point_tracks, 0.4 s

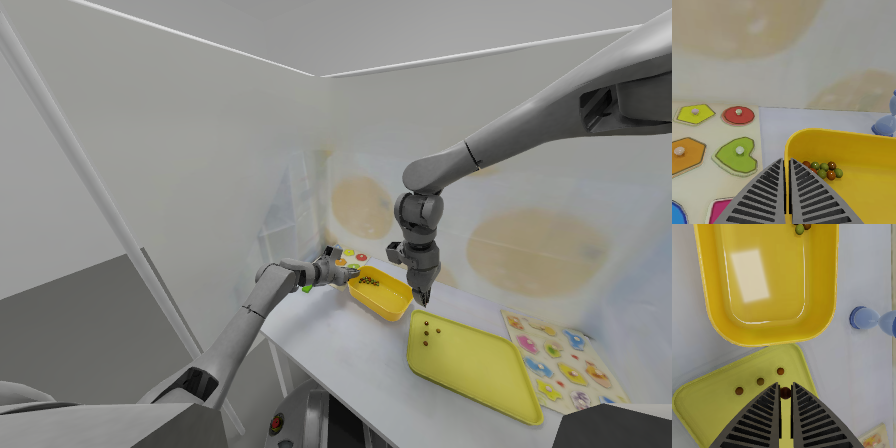R 271 238 581, 29 81 52, 68 -55 48, 11. L 88 200 784, 66 17 73, 71 17 -68, 4. Base. Camera 592, 0 -89 -46
0: (421.7, 275.3, 0.519)
1: (421.4, 304.9, 0.573)
2: (425.9, 297.5, 0.588)
10: (338.3, 272.4, 0.697)
11: (359.4, 272.9, 0.776)
12: (354.8, 270.9, 0.793)
base: (0.000, 0.000, 0.000)

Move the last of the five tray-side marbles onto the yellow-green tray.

0: (426.8, 282.5, 0.510)
1: (427.0, 311.8, 0.564)
2: (431.0, 305.2, 0.576)
10: (338.3, 272.4, 0.697)
11: (359.0, 272.7, 0.778)
12: (355.2, 271.1, 0.791)
